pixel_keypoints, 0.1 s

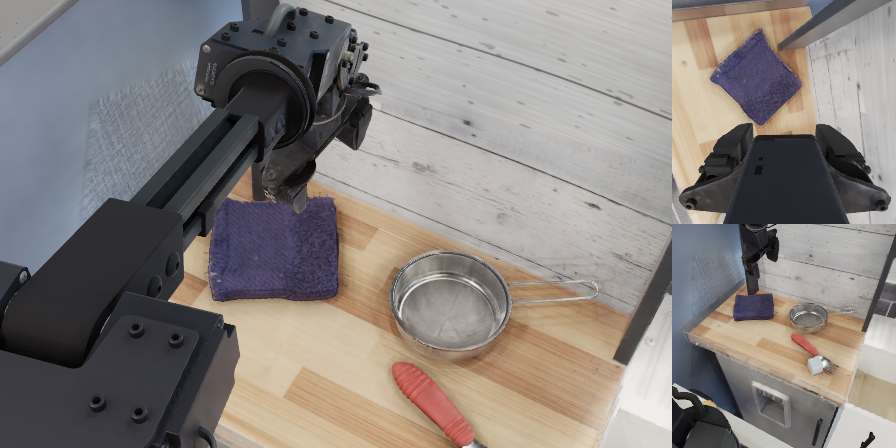R -11 -42 621, 1 35 94, 63 -73 27, 51. Camera 606, 0 -62 -78

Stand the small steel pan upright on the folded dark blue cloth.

R484296505463469505518381500
